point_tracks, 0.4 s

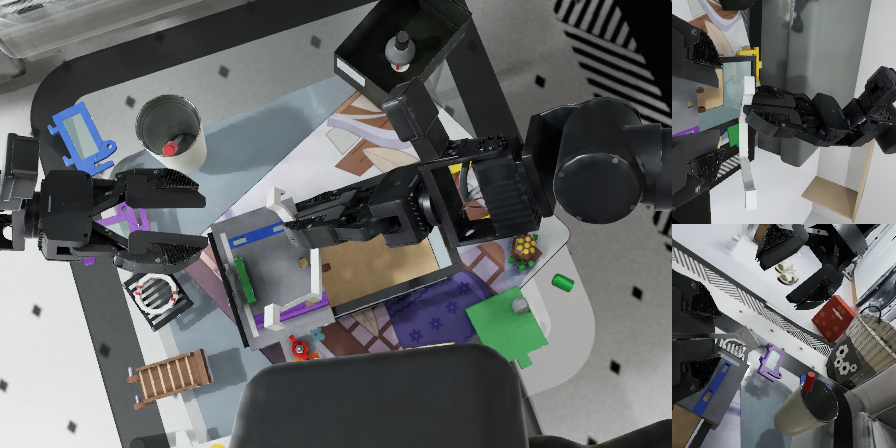R -41 -2 946, -84 14 52, 38 -55 75, 5. L -151 -3 909, 94 4 34, 11 90 -42, 38. Camera 1174, 0 -21 -98
0: (393.0, 207.2, 0.883)
1: (295.4, 228.7, 0.936)
2: (304.3, 216.8, 0.955)
10: (81.8, 216.8, 0.868)
11: (198.1, 246.1, 0.897)
12: (195.8, 197.7, 0.921)

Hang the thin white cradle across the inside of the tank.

0: (394.4, 223.8, 0.887)
1: (295.6, 245.1, 0.936)
2: (301.7, 234.6, 0.951)
10: (101.0, 218.3, 0.875)
11: (215.7, 248.0, 0.903)
12: (213.1, 199.8, 0.928)
